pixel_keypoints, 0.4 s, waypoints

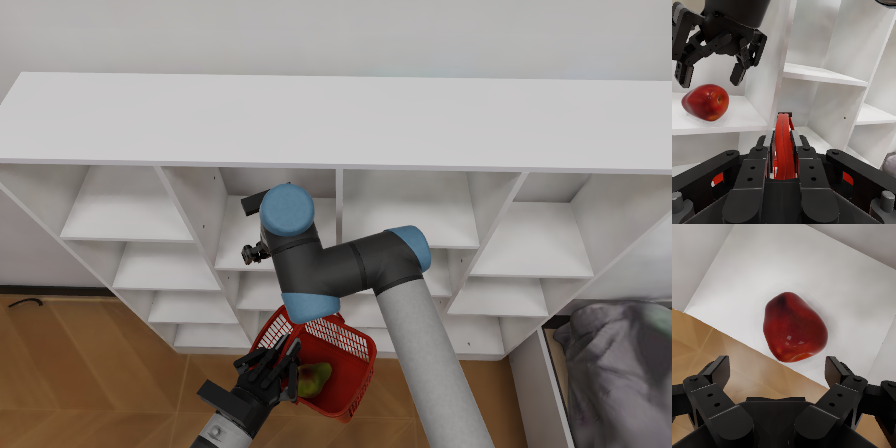R -116 52 874, -17 25 95, 90 -36 25, 85. L -86 220 772, 50 -66 57, 86 29 -42, 14. Camera 971, 0 -54 -84

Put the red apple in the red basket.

R455511549429553541467500546 L412772500457686504448679496
